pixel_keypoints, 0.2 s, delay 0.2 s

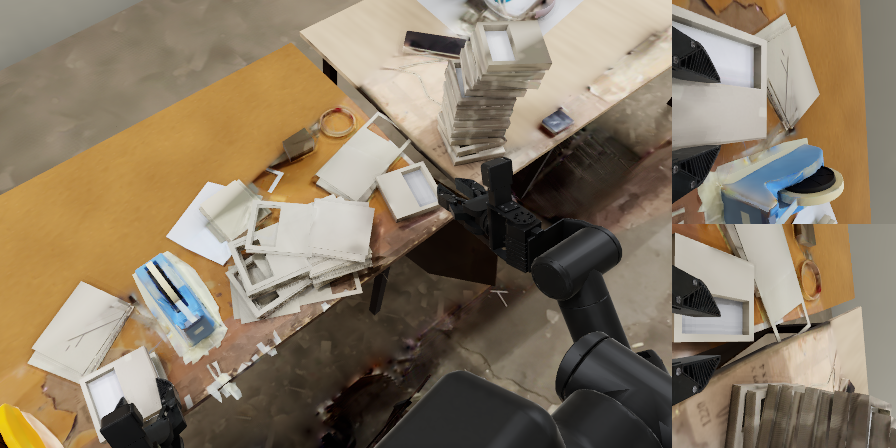R 245 -78 1052, -31 -42 85, 93 -33 18, 37. L -331 293 863, -44 -35 83, 86 -45 26, 59. Camera 948, 0 -48 -88

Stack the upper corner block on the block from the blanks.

R642481522598454519624440520 L322829515323746507303764520
